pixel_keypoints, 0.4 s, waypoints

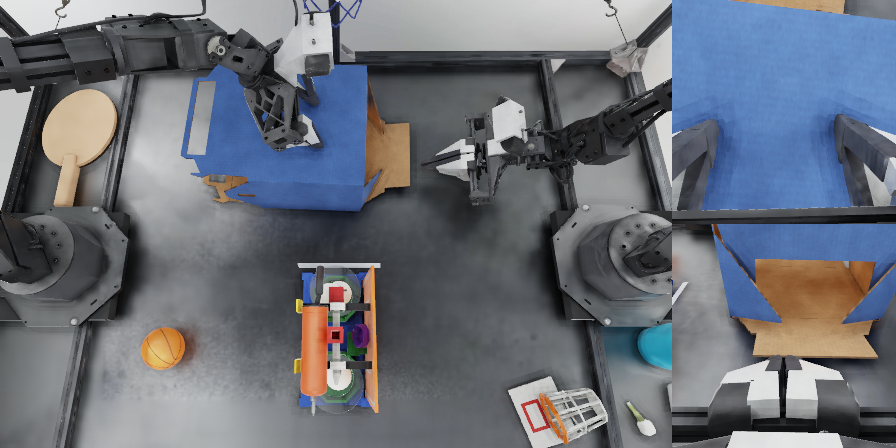R 163 -104 701, -91 7 40, 4 -96 26, 0. L -32 -162 621, 51 21 83, 9 95 -29, 70. Camera 688, -1 -29 -96

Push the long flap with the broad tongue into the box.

R659379543591404547591389547 L431293507481390506477313508
